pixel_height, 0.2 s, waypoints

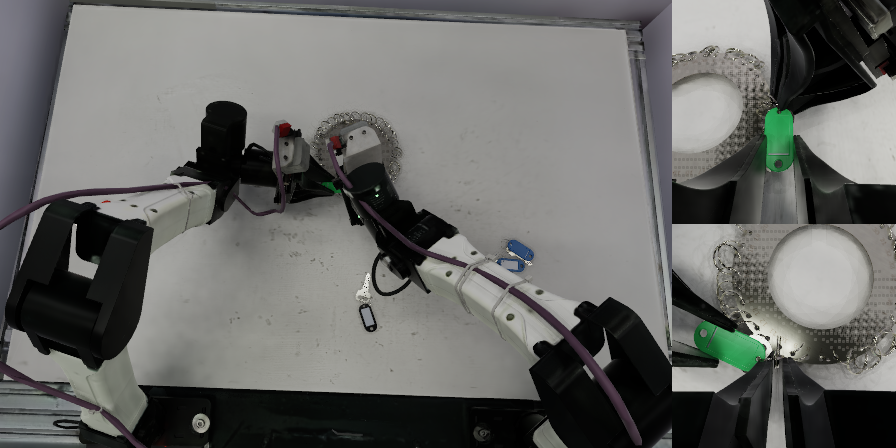R 38 729 230, -28 67 69, 92 -2 39, 6. L -9 713 234, 98 21 -4, -3 -7 -100, 21. Camera 767, 1 97 22, 100 -1 0

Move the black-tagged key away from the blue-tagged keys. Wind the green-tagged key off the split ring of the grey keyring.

R353194035498515501494 L326179054506500499479
